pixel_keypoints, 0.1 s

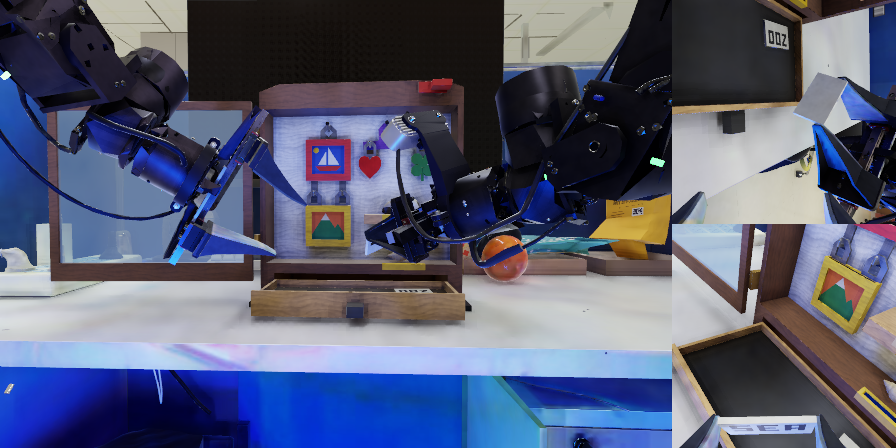R 55 6 468, -67 20 71, 67 -25 70, 44. L -55 1 434, 81 49 33, 54 -84 -7, 55. Camera 124, 0 -100 -3

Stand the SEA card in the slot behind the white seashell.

R620436601547508644561507566 L271416421419441448382524520
